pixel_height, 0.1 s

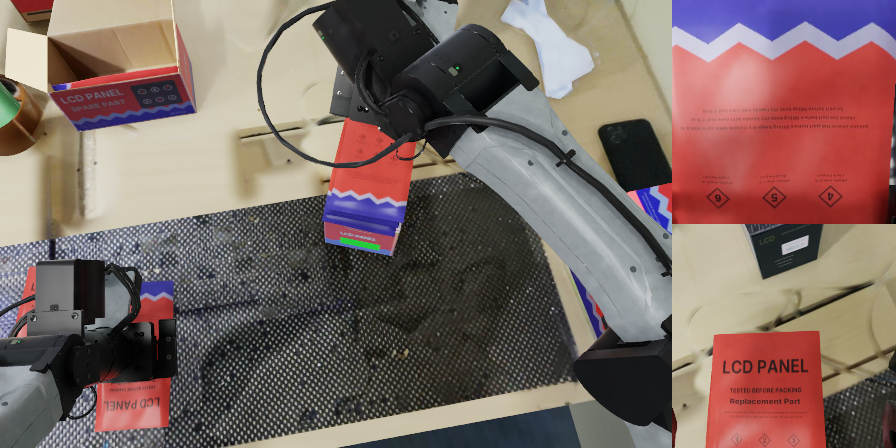R 75 532 376, 9 77 63, 98 5 -20, 97. L -262 732 124, -1 97 24, 100 0 8, 97. Camera 747, 0 93 38, 100 0 0

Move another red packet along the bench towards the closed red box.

R405085229503501502501 L133348015500500500501
